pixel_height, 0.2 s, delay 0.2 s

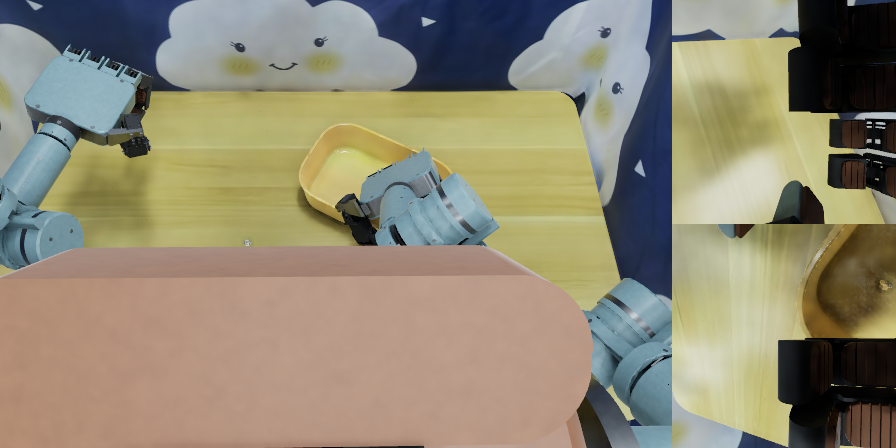R 115 784 372, 37 75 -55, -44 -38 -81, 140, tips -77 -43 123, -122 -199 97, -99 -215 89, -14 -81 61, 5 -92 51. L -292 679 497, -15 99 2, -10 -4 99, 21, tips -72 82 101, -70 109 105, -48 122 106, -12 82 60, 8 91 52. Camera 846, 1 90 44, 100 -1 0

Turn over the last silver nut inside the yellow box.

R401232062501500500505t500500500i499498498m500500501r500500500l500500501 L132125167500500500501t500500500i500499500m500500500r500500501l500500500
